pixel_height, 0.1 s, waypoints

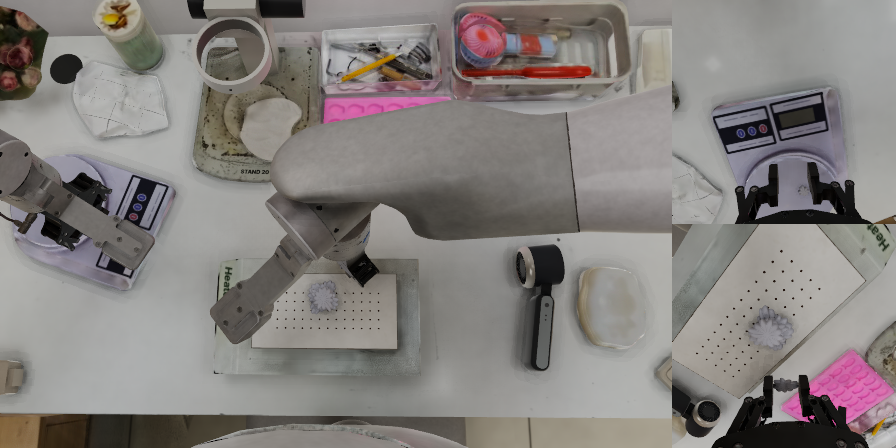R -15 696 130, 1 100 -1, -67 1 74, 23. L -347 761 197, 1 100 0, -48 0 -88, 27. Camera 878, -3 97 24, 100 4 0

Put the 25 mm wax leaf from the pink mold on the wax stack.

R337263191501502501493 L085219113500499501499
